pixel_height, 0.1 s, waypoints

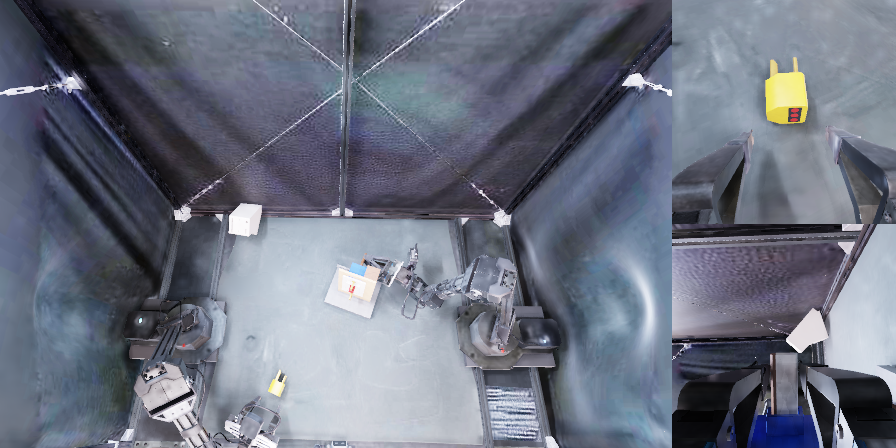R 102 1116 427, -82 -2 58, -3 100 -1, 21. L -191 1213 13, 33 53 78, 92 0 -39, 57. Camera 1251, 0 90 44, 100 -1 0

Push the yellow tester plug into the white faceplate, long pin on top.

R367259135500499500479 L270402038503501499501
